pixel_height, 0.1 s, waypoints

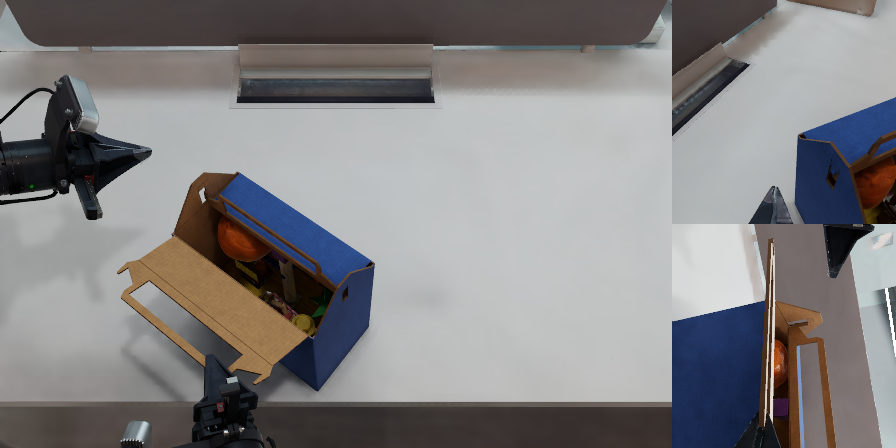R -134 638 224, -33 18 93, 19 -95 25, 2. L -240 591 475, 83 35 43, 46 0 -89, 0. Camera 867, -1 85 53, 100 1 0

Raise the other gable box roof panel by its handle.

R222344259485499512498 L140154276500499500500
